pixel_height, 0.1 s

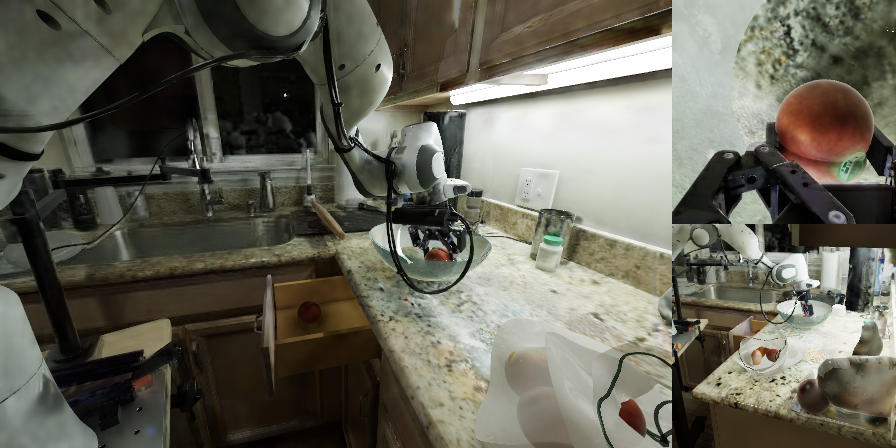R 268 313 640, 26 97 2, -69 17 70, 66. Camera 350, 0 31 95, 100 1 0

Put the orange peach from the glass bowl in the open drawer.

R440262033498501503497
